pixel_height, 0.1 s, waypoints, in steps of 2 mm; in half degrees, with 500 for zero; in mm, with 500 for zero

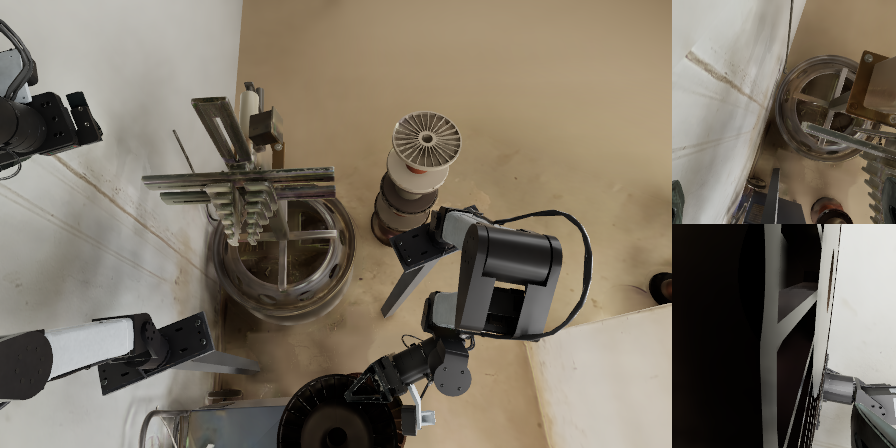R 39 757 -15, -87 29 -39, -26 -96 -14, 68. L -399 456 323, -18 88 45, 93 0 37, 98. Camera 1721, 0 92 39, 100 0 0

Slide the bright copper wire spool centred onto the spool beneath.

R357391483500501500432 L059139633
